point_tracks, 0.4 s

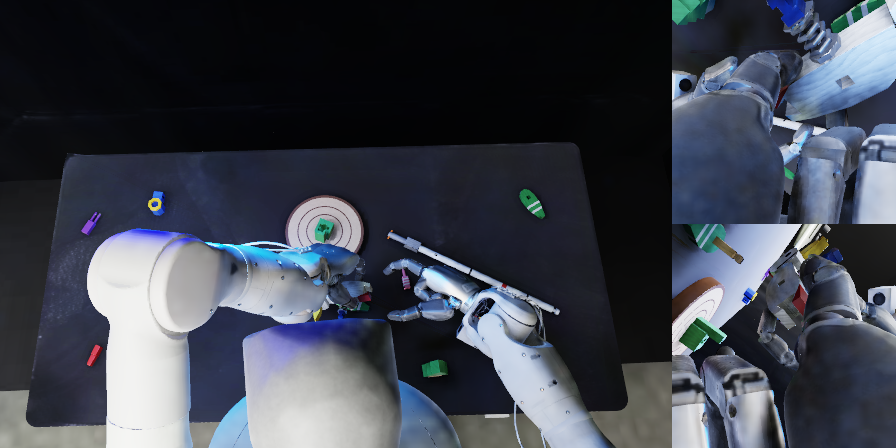R 114 141 1171, -84 30 45, 4 87 -50, 78, tips -58 -51 203, -57 -144 203, -26 -75 100, -5 -78 94, 13 -85 83. L 35 132 1155, 28 60 75, 9 -79 60, 32, tips -44 77 196, -46 121 199, -25 76 99, -4 79 94, 15 84 84. Camera 1231, -1 -36 -93
0: (450.9, 280.1, 1.117)
1: (392.0, 273.3, 1.196)
2: (396.5, 319.7, 1.147)
3: (-0.058, -0.051, 0.203)
4: (-0.057, -0.144, 0.203)
5: (-0.026, -0.075, 0.100)
6: (-0.005, -0.078, 0.094)
7: (0.013, -0.085, 0.083)
10: (336.7, 257.6, 1.065)
11: (355.1, 280.8, 1.170)
12: (353.2, 304.1, 1.139)
13: (-0.044, 0.077, 0.196)
14: (-0.046, 0.121, 0.199)
15: (-0.025, 0.076, 0.099)
16: (-0.004, 0.079, 0.094)
17: (0.015, 0.084, 0.084)

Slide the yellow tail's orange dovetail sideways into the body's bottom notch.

0: (449.9, 283.9, 1.126)
1: (392.1, 277.1, 1.208)
2: (397.2, 324.3, 1.159)
4: (-0.057, -0.143, 0.203)
10: (344.4, 266.4, 1.065)
11: (354.2, 289.2, 1.171)
12: (352.9, 298.6, 1.162)
14: (-0.045, 0.120, 0.198)
